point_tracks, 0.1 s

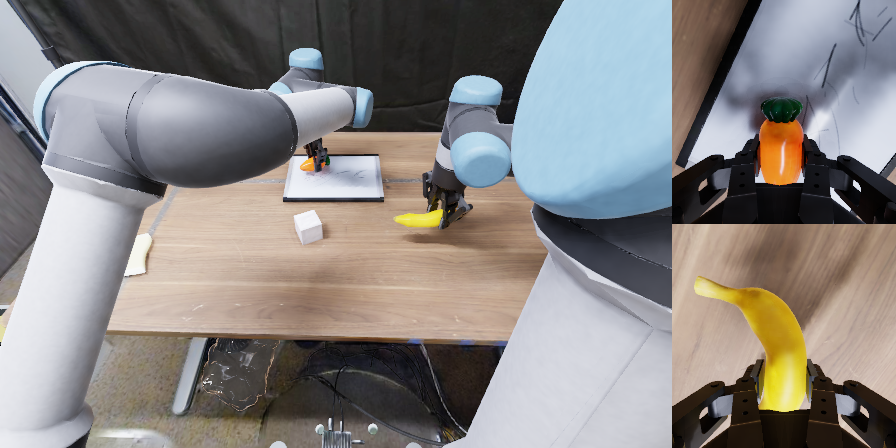R 232 -18 737, 1 68 73, 44 65 -62, 34. L -62 -179 950, 2 68 74, 46 65 -61, 32. Camera 616, -1 -68 -73
0: (451.3, 174.2, 0.649)
1: (430.9, 208.9, 0.753)
2: (445.9, 224.0, 0.720)
10: (311.7, 125.7, 0.861)
11: (318.6, 167.5, 0.934)
12: (311.0, 158.1, 0.965)

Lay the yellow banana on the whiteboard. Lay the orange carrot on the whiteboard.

0: (451.3, 174.1, 0.649)
1: (435.4, 213.4, 0.743)
2: (441.1, 219.1, 0.730)
10: (312.5, 130.1, 0.870)
11: (317.3, 168.8, 0.950)
12: (313.6, 164.2, 0.966)
